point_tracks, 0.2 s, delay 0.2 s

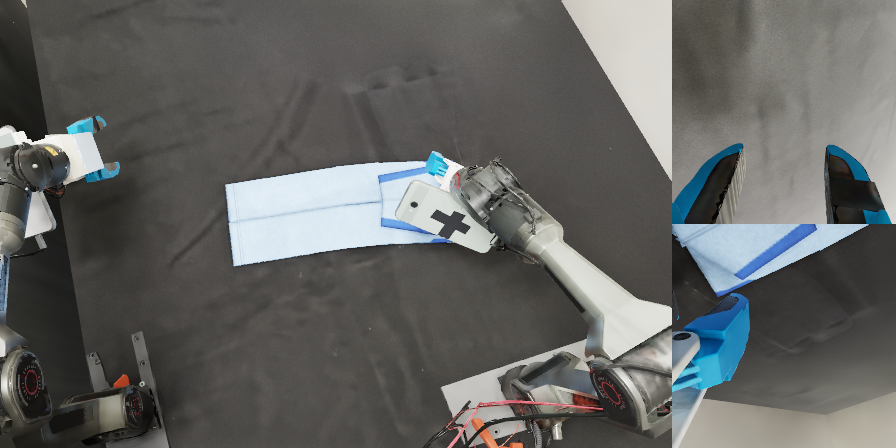R 204 -97 964, -1 -18 98, -91 -40 -8, 49. L -389 -130 924, -2 -20 98, -25 -95 -20, 56. Camera 952, -1 -33 -94
0: (469.8, 174.7, 0.846)
1: (470.2, 176.7, 0.967)
2: (434.9, 160.5, 0.961)
10: (72.2, 151.8, 0.807)
11: (96.3, 123.9, 0.916)
12: (111.5, 168.4, 0.932)

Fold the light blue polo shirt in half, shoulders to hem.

0: (471.5, 175.8, 0.851)
1: (474.0, 170.7, 0.970)
2: (437.6, 161.5, 0.967)
10: (54.9, 147.5, 0.801)
11: (74.8, 115.5, 0.905)
12: (90.8, 161.0, 0.927)
